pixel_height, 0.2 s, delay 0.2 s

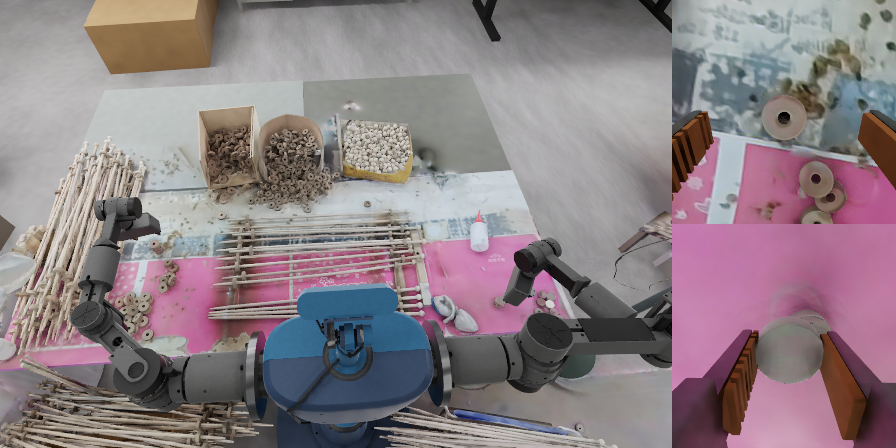R 544 1154 484, -1 100 -2, -49 -2 -87, 27. L -660 1108 688, -8 95 31, 96 -1 27, 68. Camera 1212, -1 84 55, 100 1 0

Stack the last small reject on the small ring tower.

R501295062501499499494 L147235104500500500499
